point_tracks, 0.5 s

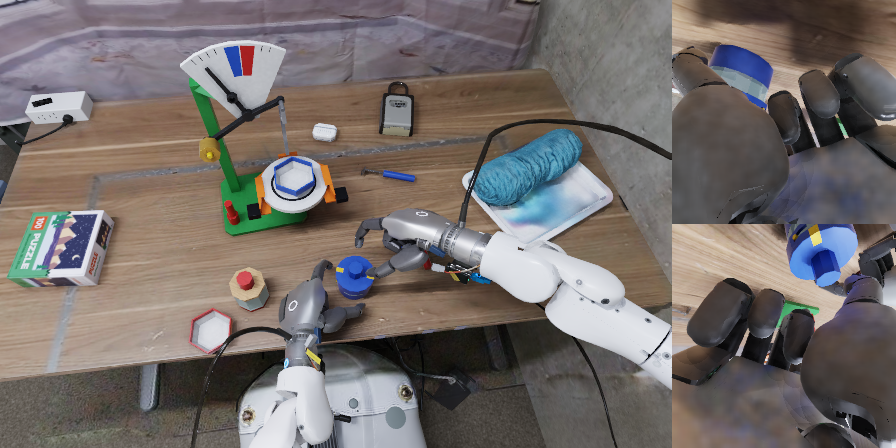R 59 63 738, -54 55 64, 29 83 -47, 47, tips -48 -137 237, -46 -194 238, -14 -136 142, 7 -136 145, 23 -142 130. L 13 137 804, 53 2 85, -61 -68 40, 92, tips -48 114 231, -50 222 232, -12 139 144, 10 141 147, 28 145 133. Camera 788, 0 -50 -86
0: (410.2, 222.1, 0.662)
1: (362.0, 242.8, 0.754)
2: (374.0, 274.1, 0.722)
3: (-0.048, -0.137, 0.237)
4: (-0.046, -0.194, 0.238)
5: (-0.014, -0.136, 0.142)
6: (0.007, -0.136, 0.145)
7: (0.023, -0.142, 0.130)
10: (307.2, 300.3, 0.703)
11: (325.6, 271.4, 0.827)
12: (359.9, 312.8, 0.782)
13: (-0.048, 0.114, 0.231)
14: (-0.050, 0.222, 0.232)
15: (-0.012, 0.139, 0.144)
16: (0.010, 0.141, 0.147)
17: (0.028, 0.145, 0.133)

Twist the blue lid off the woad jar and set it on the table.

0: (410.0, 221.9, 0.662)
1: (361.9, 242.5, 0.754)
2: (374.0, 274.2, 0.722)
4: (-0.046, -0.193, 0.238)
10: (316.4, 294.5, 0.715)
11: (333.1, 266.4, 0.839)
12: (367.8, 307.7, 0.794)
